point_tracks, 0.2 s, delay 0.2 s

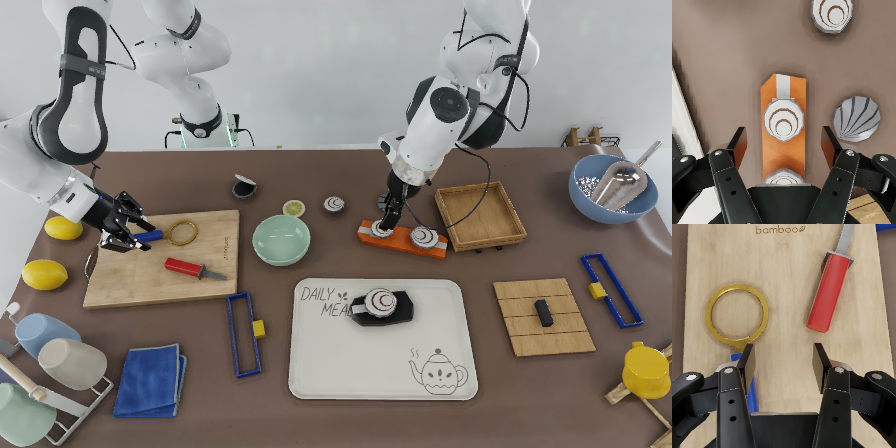R -425 31 967, 50 49 72, 6 81 -59, 50. L 117 -21 1001, -21 53 82, 24 -79 57, 73. Camera 891, 1 -58 -81
0: (99.7, 210.5, 0.881)
1: (150.4, 225.1, 0.987)
2: (144.2, 250.8, 0.946)
10: (403.6, 183.7, 0.902)
11: (389.4, 199.9, 1.027)
12: (382.6, 230.9, 0.974)

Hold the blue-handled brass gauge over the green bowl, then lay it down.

0: (86.4, 200.2, 0.884)
1: (135.9, 214.2, 0.995)
2: (132.7, 238.7, 0.955)
10: (403.7, 183.7, 0.902)
11: (389.4, 199.9, 1.027)
12: (382.6, 230.7, 0.974)
